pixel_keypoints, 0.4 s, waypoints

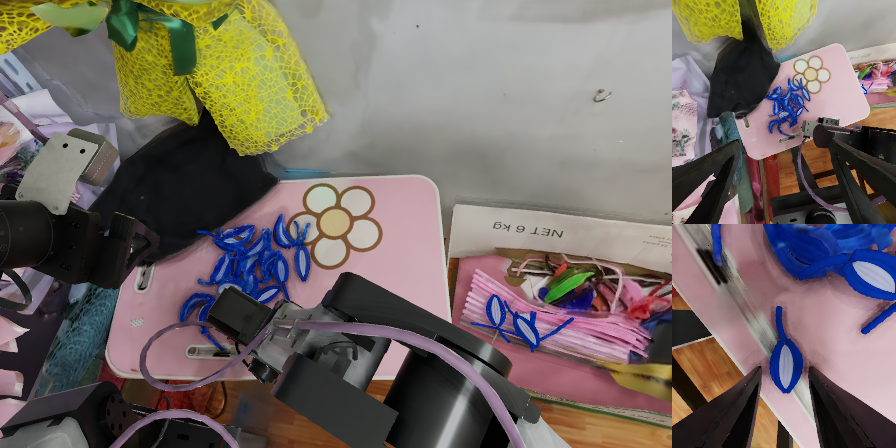R -82 210 727, -9 33 94, 51 -79 33, 47. L -240 6 475, 27 -3 96, 92 29 -26, 89. Camera 1030, -10 -44 -89

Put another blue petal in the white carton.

R448683500439715502460666499 L167517500322531499239486501
